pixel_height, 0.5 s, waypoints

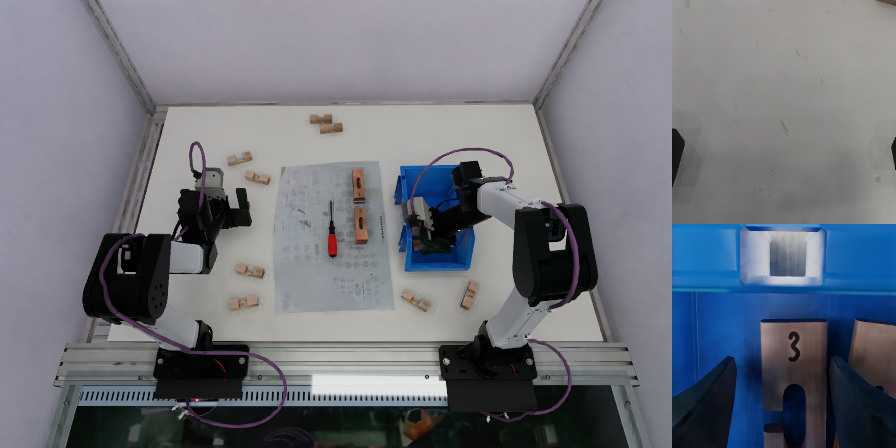R 196 919 446, -66 75 -3, -4 1 100, 40. L -281 901 554, 7 38 92, 100 -4 -6, 87. Camera 948, -1 88 48, 100 2 0

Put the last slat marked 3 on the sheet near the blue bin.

R423243033500500499460 L230203047500500500500
